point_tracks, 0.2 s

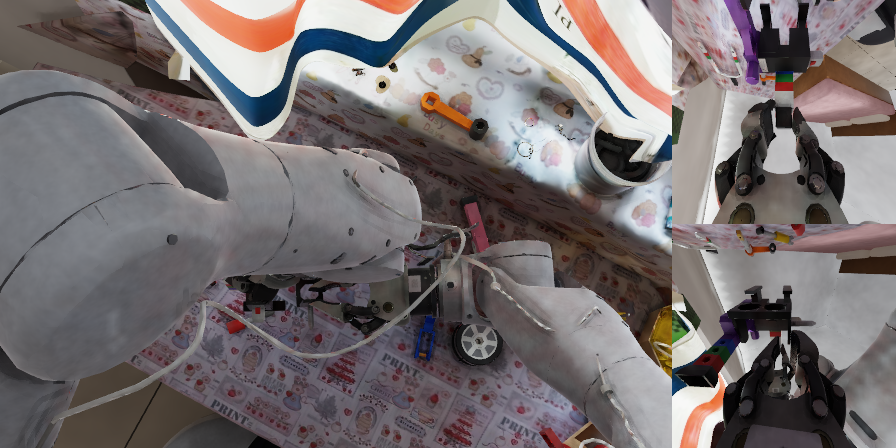R -24 88 893, -99 5 11, 3 97 -23, 14. L -108 47 815, -51 21 84, 1 97 -23, 22. Camera 1030, 0 -23 -97
0: (415.6, 292.4, 0.880)
1: (315.9, 282.7, 0.897)
2: (316.5, 310.7, 0.889)
10: (287.6, 246.9, 0.714)
11: (238.2, 285.4, 0.810)
12: (238.9, 248.2, 0.820)

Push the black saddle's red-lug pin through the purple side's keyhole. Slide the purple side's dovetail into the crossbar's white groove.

0: (416.7, 294.5, 0.881)
1: (317.2, 284.7, 0.899)
2: (317.9, 313.8, 0.890)
10: (287.4, 244.9, 0.714)
11: (238.3, 273.5, 0.812)
12: (238.6, 255.7, 0.817)
